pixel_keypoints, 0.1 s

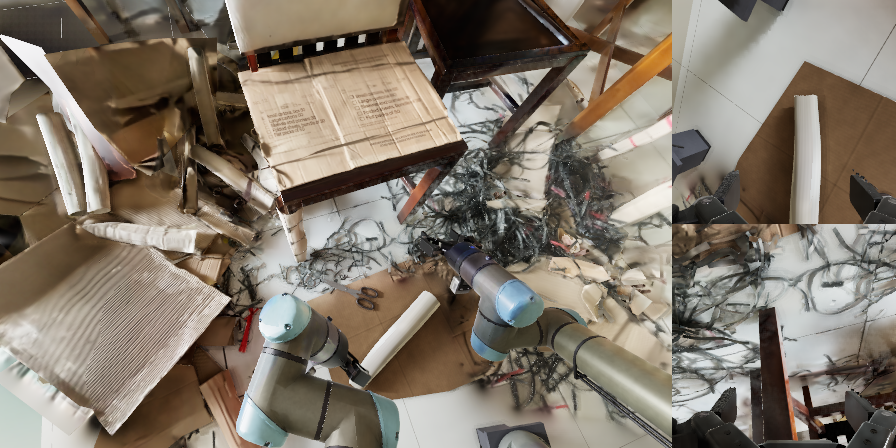R 285 26 777, -19 -42 89, -98 3 -20, 87. L 37 321 646, 39 57 73, -62 -42 66, 87. Camera 980, 5 -35 -94

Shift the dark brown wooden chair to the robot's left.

R630524496621484487584494485 L496684500501677504532731496
